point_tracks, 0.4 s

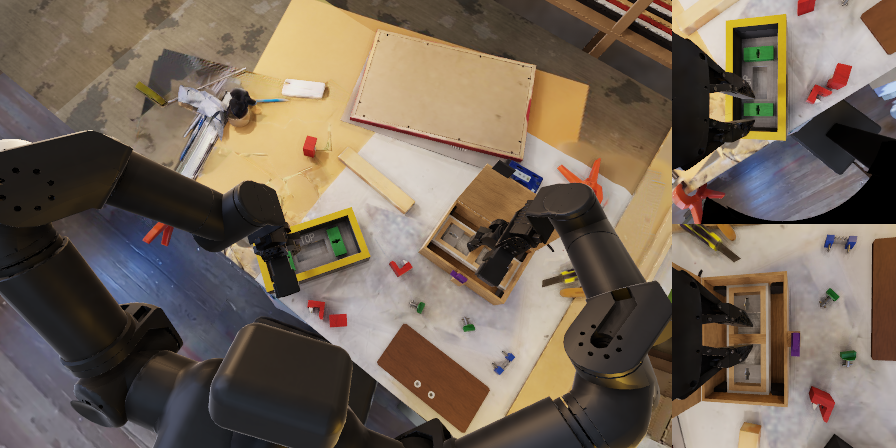R 367 68 933, -1 29 96, -80 -58 16, 36. L -131 72 888, -2 28 96, -95 31 -11, 43. Camera 957, 1 -29 -96
0: (498.7, 238.7, 0.818)
1: (487.3, 256.7, 0.928)
2: (468.8, 244.1, 0.937)
10: (276.0, 241.9, 0.773)
11: (270.4, 257.5, 0.884)
12: (295.2, 249.4, 0.891)

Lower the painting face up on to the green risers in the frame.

0: (497.2, 239.0, 0.823)
1: (480.1, 252.7, 0.936)
2: (473.5, 248.2, 0.939)
10: (276.0, 241.8, 0.773)
11: (270.3, 257.5, 0.884)
12: (295.2, 249.4, 0.891)
